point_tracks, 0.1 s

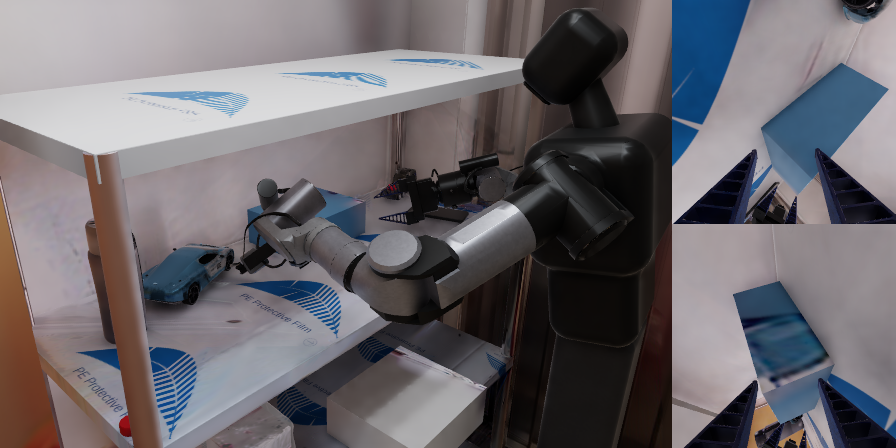R 115 -44 1492, -95 20 24, 24 96 12, 55. L -101 52 1263, -10 27 96, -56 -81 17, 54. Camera 1027, 0 -93 -38
0: (425.0, 197.5, 1.463)
1: (376.6, 193.5, 1.488)
2: (383.2, 221.1, 1.497)
10: (292.3, 234.1, 1.148)
11: (281.5, 233.9, 1.269)
12: (299.8, 261.4, 1.256)

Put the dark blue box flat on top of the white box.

0: (420.1, 195.5, 1.470)
1: (372.1, 192.2, 1.497)
2: (379.0, 219.4, 1.506)
10: (289.9, 233.7, 1.160)
11: (278.3, 232.2, 1.280)
12: (295.8, 260.0, 1.270)
